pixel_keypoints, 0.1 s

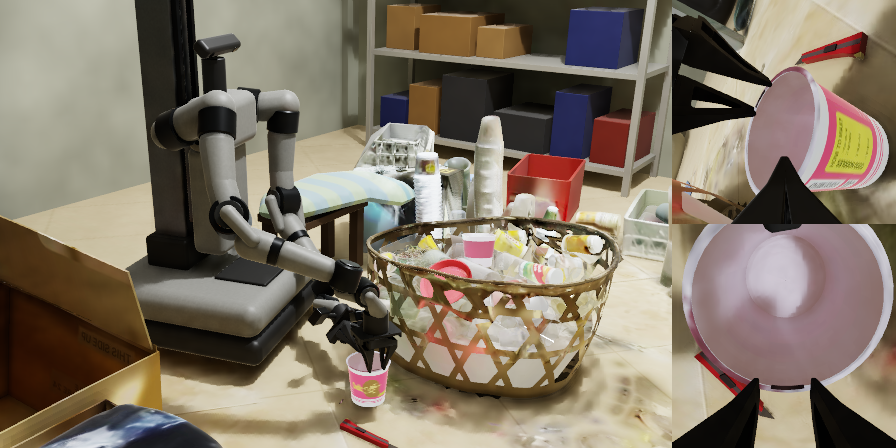R 92 325 1685, 2 96 29, 93 -13 35, 32. L 56 301 1771, 34 58 -74, -55 76 34, 0. Camera 996, 0 -94 -34

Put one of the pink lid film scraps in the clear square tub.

R540640500532714501547709498 L506636500
